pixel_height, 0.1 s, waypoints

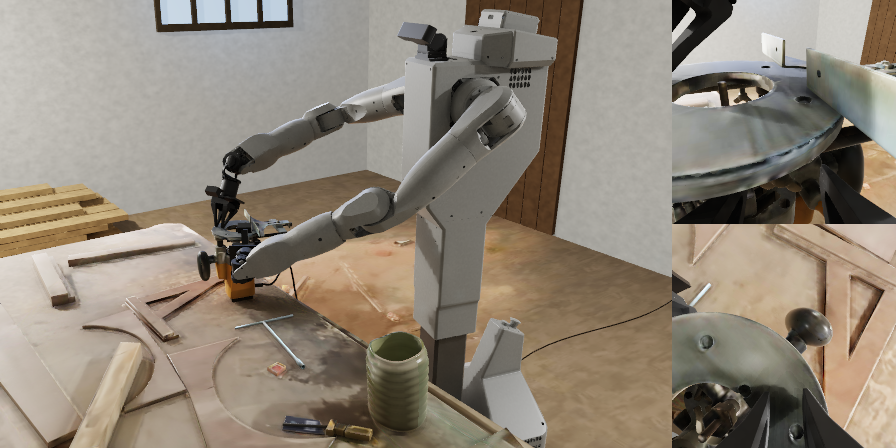R -380 724 1981, -22 85 -47, -91 -1 41, 21. L -283 782 1932, -4 5 100, 100 -1 4, 45. Camera 990, 0 34 94, 100 0 0

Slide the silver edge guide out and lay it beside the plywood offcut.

R221225260502501499499 L250250211494491500502
